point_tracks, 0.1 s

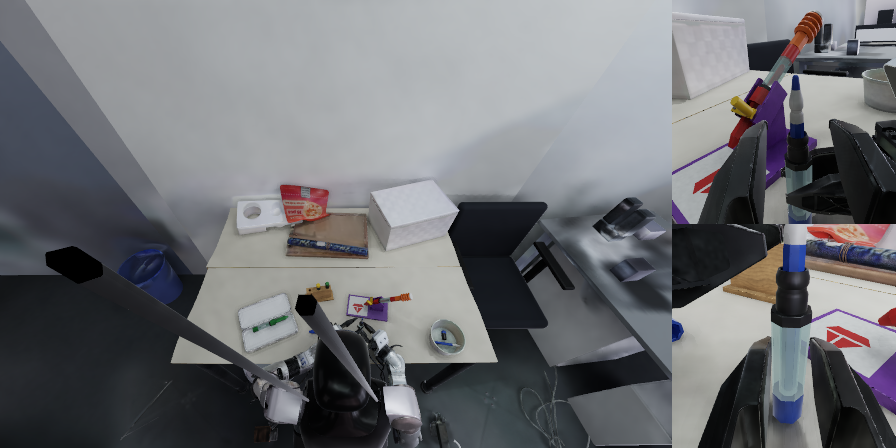R 96 389 960, -64 -58 51, 77 -47 42, 17. L 81 363 914, 84 -48 26, 54 63 -55, 30. Camera 1019, 0 -66 -75
0: (384.6, 353.2, 0.898)
1: (357.8, 329.8, 0.952)
2: (364.9, 323.6, 0.968)
10: (330.4, 344.6, 0.883)
11: (362.5, 330.4, 0.900)
12: (354.4, 318.6, 0.928)

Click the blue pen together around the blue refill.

0: (384.6, 353.2, 0.898)
1: (359.5, 328.4, 0.956)
2: (363.4, 325.0, 0.964)
10: (321.9, 349.4, 0.870)
11: (354.7, 335.4, 0.888)
12: (346.8, 323.2, 0.915)
